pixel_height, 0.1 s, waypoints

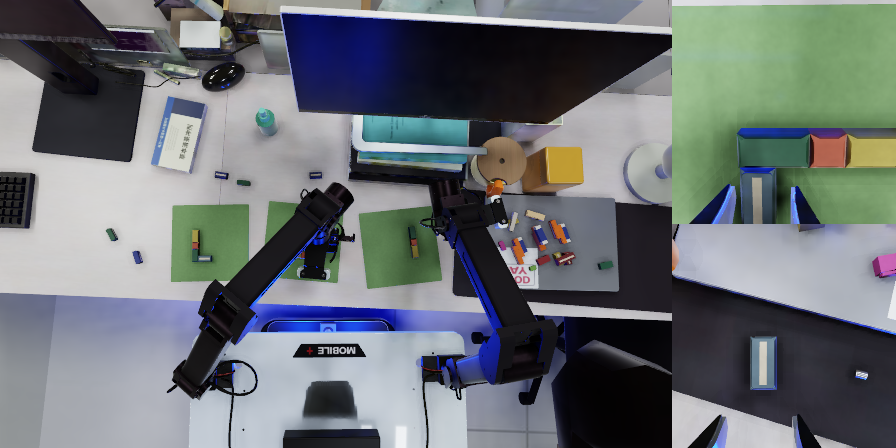R 337 914 90, 48 87 10, 23 -2 -97, 32. L -22 940 35, -2 97 -26, -100 0 9, 28. Camera 958, 3 100 9, 100 -3 0

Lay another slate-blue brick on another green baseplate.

R462222044499501499499 L318245034500499499501
